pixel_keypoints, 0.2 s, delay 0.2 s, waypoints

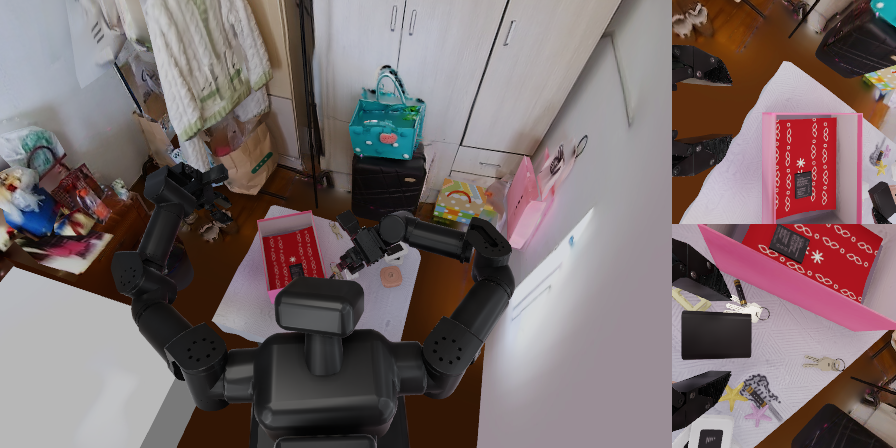R 52 125 1369, -19 27 94, 83 -47 30, 52. L -358 -35 1363, 41 40 82, 22 83 -52, 25. Camera 1304, 1 -54 -84

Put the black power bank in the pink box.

R507534458495549466503542457 L370460500394495498393474502
